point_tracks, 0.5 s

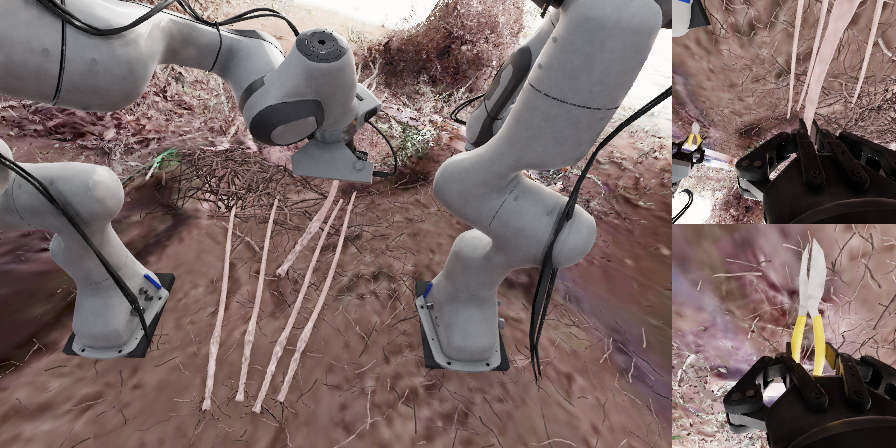R 456 -149 1064, 12 57 82, -77 -47 44, 49. L 4 -110 779, 6 37 93, -99 -13 12, 11. Camera 773, 0 -65 -76
0: (497.0, 145.1, 0.966)
1: (498.1, 179.6, 1.049)
2: (476.3, 170.2, 1.079)
10: (334.0, 142.9, 0.668)
11: (330.7, 173.7, 0.781)
12: (344.5, 175.3, 0.778)

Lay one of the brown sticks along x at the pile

0: (493.1, 154.2, 1.003)
1: (487.1, 184.0, 1.096)
2: (478.5, 180.0, 1.108)
10: (328.5, 117.0, 0.732)
11: (329.0, 148.6, 0.845)
12: (337.3, 149.6, 0.842)
